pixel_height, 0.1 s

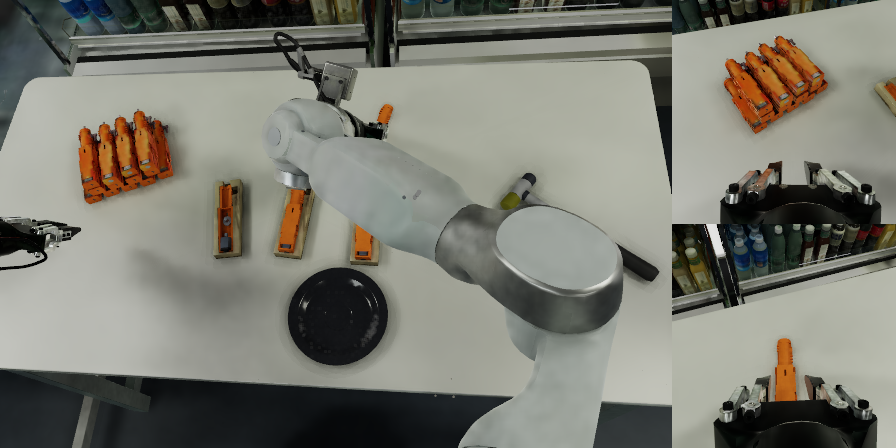R -50 824 572, 23 79 57, 92 0 -38, 39. L -534 780 394, 17 85 50, 95 0 -32, 26. Camera 872, -12 90 43, 99 13 0

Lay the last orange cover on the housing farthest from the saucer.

R371129045500499499501 L069228092500500500499
